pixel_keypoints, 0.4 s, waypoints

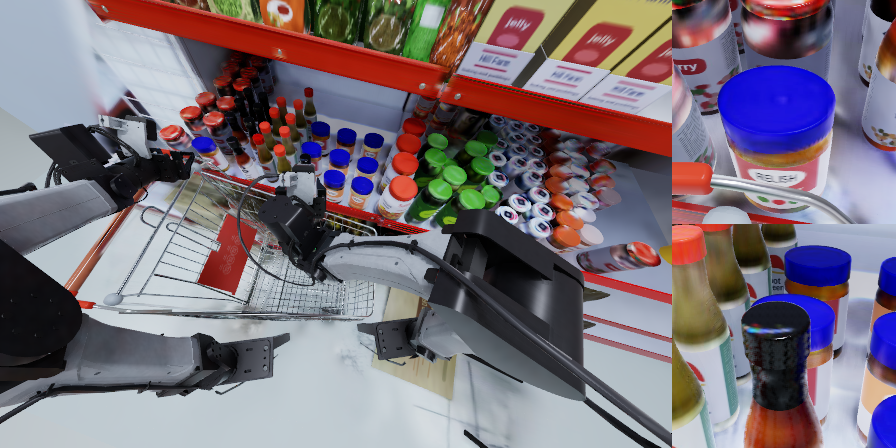R -79 -102 481, -3 -80 60, 100 1 6, 63. L -420 -180 503, 2 -62 79, 99 10 5, 80. Camera 555, 6 -45 -89

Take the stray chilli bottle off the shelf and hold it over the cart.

R465496500454438500484439499 L302429514364407514323400521
